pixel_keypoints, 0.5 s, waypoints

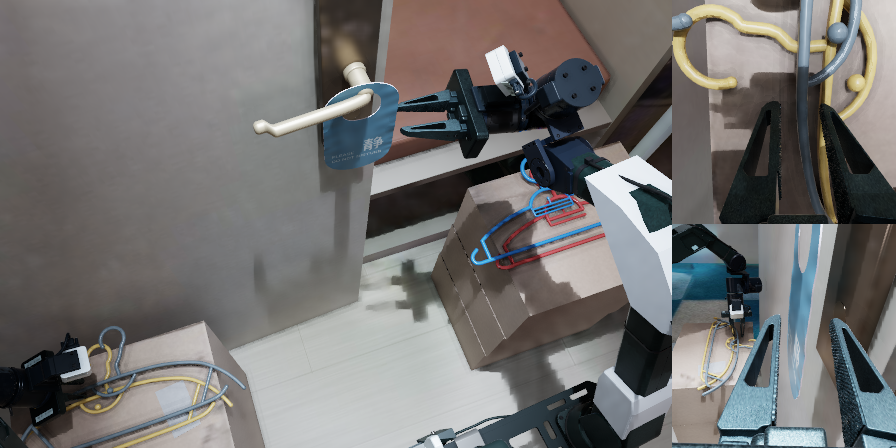R 93 -132 713, -98 11 -16, -17 -90 41, 28. L -438 280 966, 32 28 90, 41 82 -40, 21. Camera 1119, 0 -42 -91

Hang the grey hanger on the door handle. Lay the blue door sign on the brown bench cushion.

R637335506551362513547343497 L186744506245755509243739501
